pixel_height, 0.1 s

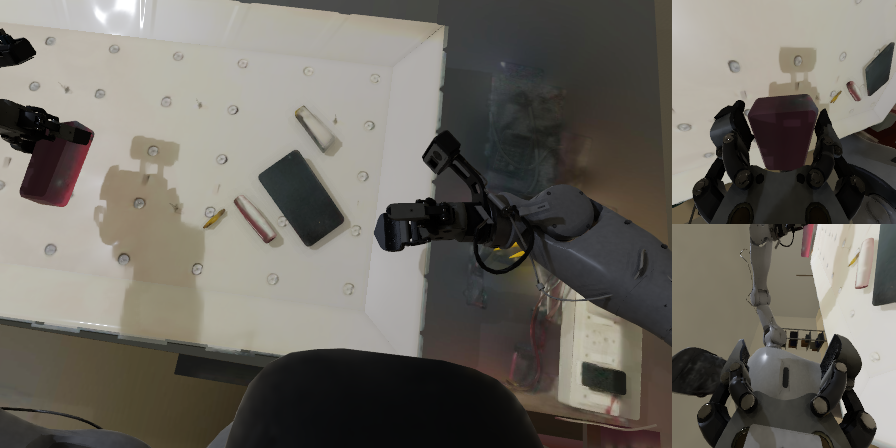R 63 591 171, -100 -6 -3, -7 100 2, 104. L -439 642 328, 37 92 12, 92 -35 -15, 88. Camera 879, 0 96 27, 100 0 0

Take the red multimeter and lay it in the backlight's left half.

R381223287500500500501 L052138222502499513489
